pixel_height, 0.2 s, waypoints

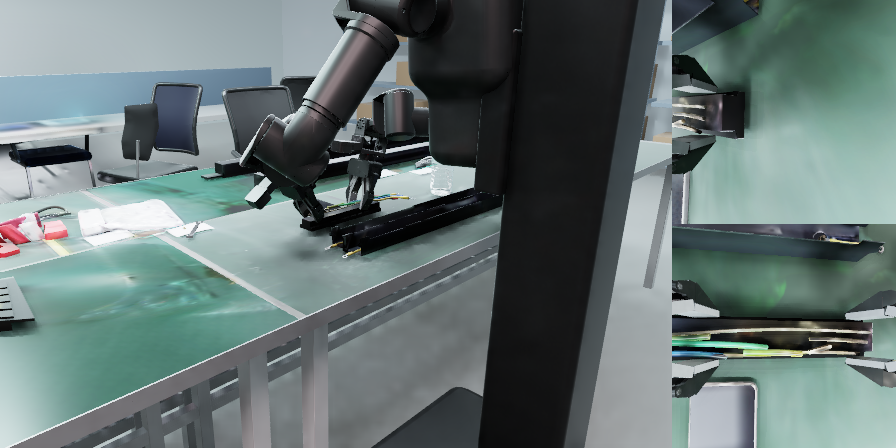R 61 414 1418, -18 97 -17, -67 1 74, 42. L -61 409 1308, 38 86 34, -68 1 74, 42. Camera 457, 0 32 95, 100 0 0

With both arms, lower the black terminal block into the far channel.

R361201051500500501458 L315212054500500501458
